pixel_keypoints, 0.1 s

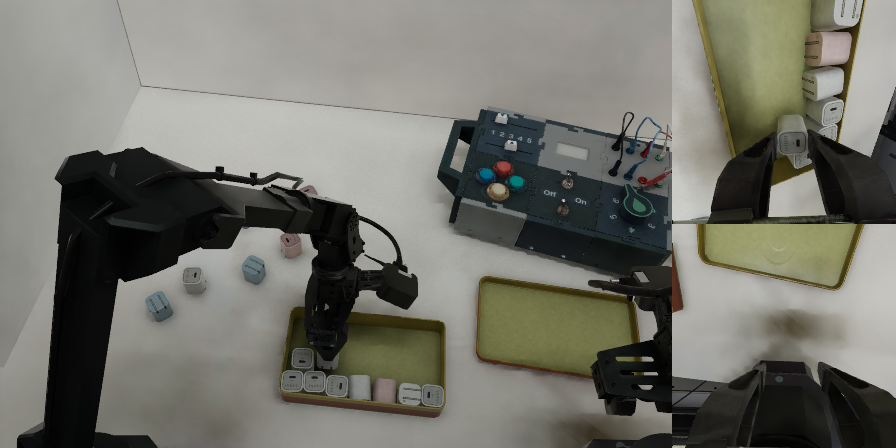R 342 207 680, 0 57 82, 100 -1 0, 52. L -13 166 826, -4 84 55, -12 54 -83, 29. Camera 820, 0 -57 -82

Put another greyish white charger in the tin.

R847712500769771500828770500 L490582506484708497489662510
